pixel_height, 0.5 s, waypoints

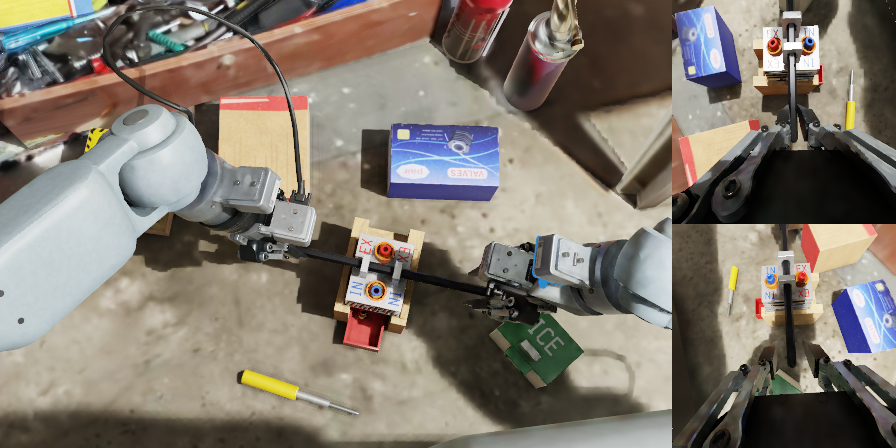R 170 1033 192, -49 87 11, 22 0 98, 36. L -41 1033 240, 45 89 -10, -21 0 -98, 12. Camera 1177, 0 97 26, 100 0 0

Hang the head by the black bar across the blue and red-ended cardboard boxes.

R471288143500501500464 L303250144500500500488
